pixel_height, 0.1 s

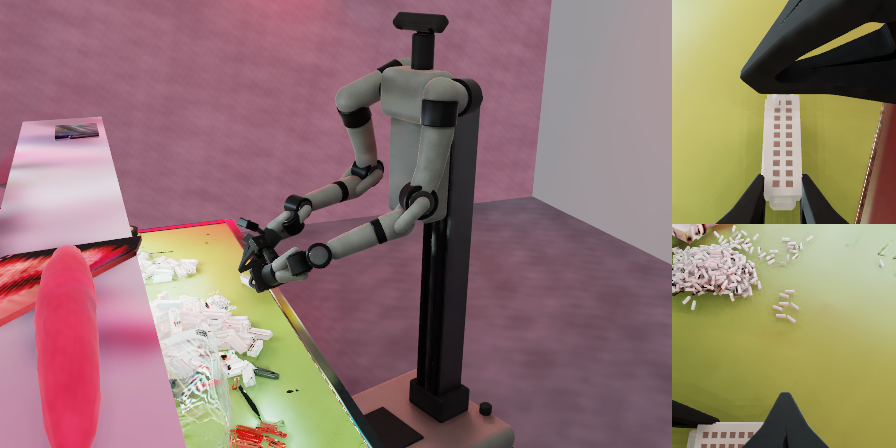R -258 780 1780, -61 55 -56, -68 0 74, 0. L -222 807 1748, -58 52 63, 74 1 67, 16. Base. Camera 825, 0 34 94, 100 0 0

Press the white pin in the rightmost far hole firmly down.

R242269043500500500501 L254282018500500500493 B500500500
